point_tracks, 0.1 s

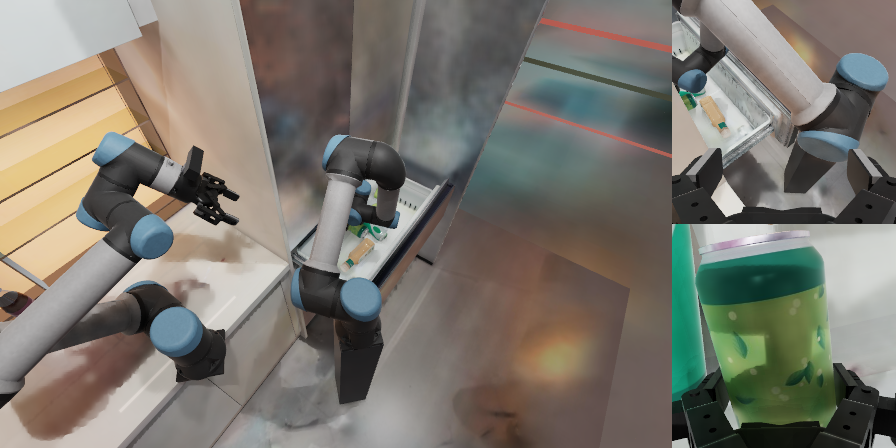R 76 4 1618, -13 55 83, -75 49 -44, 66. L -254 -38 826, 71 39 59, 19 69 -69, 84. Camera 1381, 0 -62 -78
0: (355.6, 210.6, 1.519)
1: (357.6, 220.5, 1.637)
2: (344.9, 229.1, 1.599)
10: (189.4, 187.1, 0.756)
11: (235.0, 223.3, 0.790)
12: (235.9, 195.9, 0.863)

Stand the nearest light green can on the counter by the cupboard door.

0: (356.9, 208.9, 1.505)
1: (355.9, 220.8, 1.615)
2: (349.0, 225.5, 1.594)
10: (189.4, 187.1, 0.756)
11: (235.0, 223.2, 0.790)
12: (235.9, 195.9, 0.863)
